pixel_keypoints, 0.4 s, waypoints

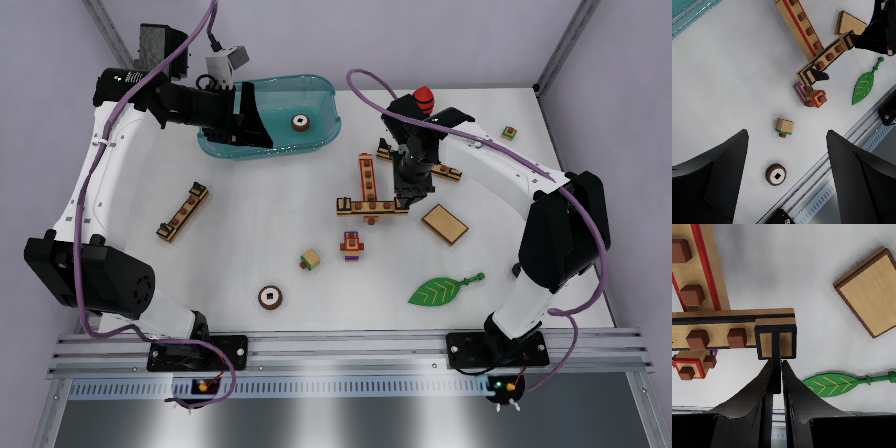R 147 -49 872, -5 24 97, 100 -2 6, 6. L -145 -154 739, 66 -4 75, 74 23 -64, 63. Camera 872, -1 -48 -88

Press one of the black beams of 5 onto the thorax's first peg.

R578451547565478541573477539 L361361500
